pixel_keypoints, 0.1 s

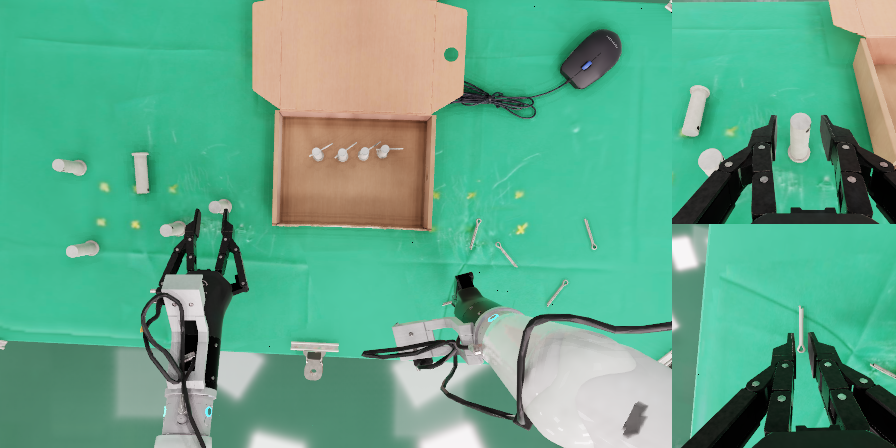R 188 126 828, 4 2 100, -26 -97 3, 12. L -183 -9 799, 0 -89 45, 100 0 1, 36. Camera 871, -1 4 -100

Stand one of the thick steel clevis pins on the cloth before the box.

R639640500625636500619610500 L370587519402480528362480530
